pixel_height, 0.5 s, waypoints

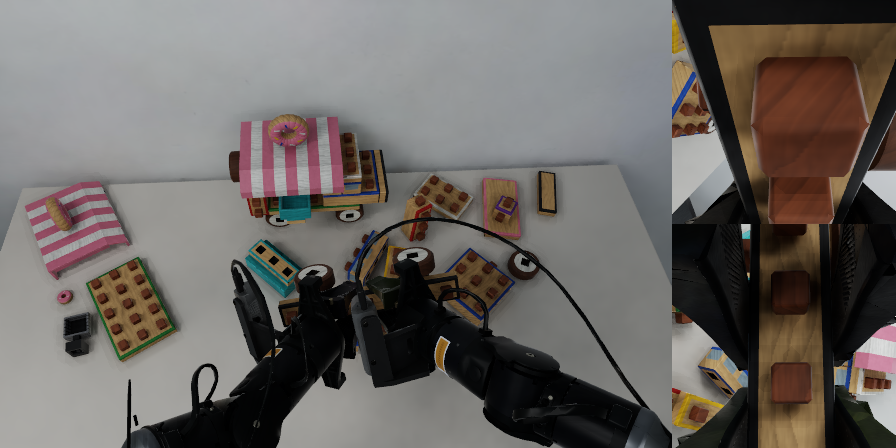R 56 582 263, -48 58 66, -20 -80 56, 31. L 20 590 262, 51 40 76, -20 -81 56, 31. Camera 800, 0 84 54, 100 0 0

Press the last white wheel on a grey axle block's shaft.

R381298218500500500514 L350301209499500499469
